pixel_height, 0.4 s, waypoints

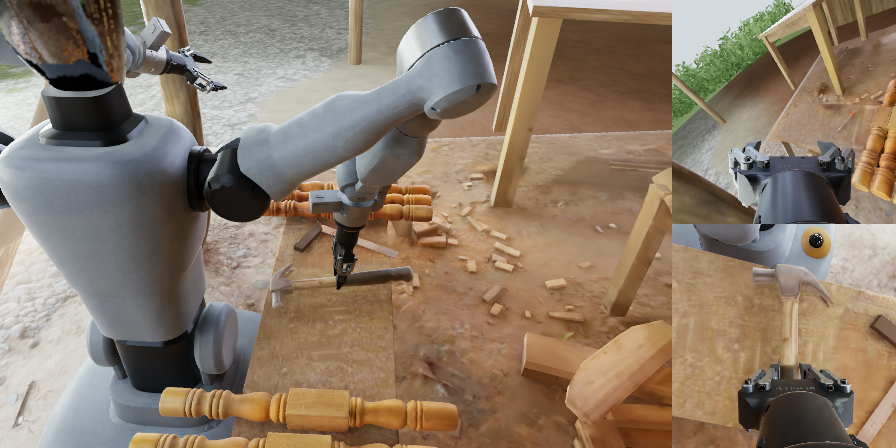R 3 747 795, -14 99 3, -16 -5 99, 30. L -309 411 1223, 53 44 72, 51 51 -69, 90. Camera 781, 0 59 81, 100 0 0

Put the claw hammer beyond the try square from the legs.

R338284022501500500470 L218077365499500500501
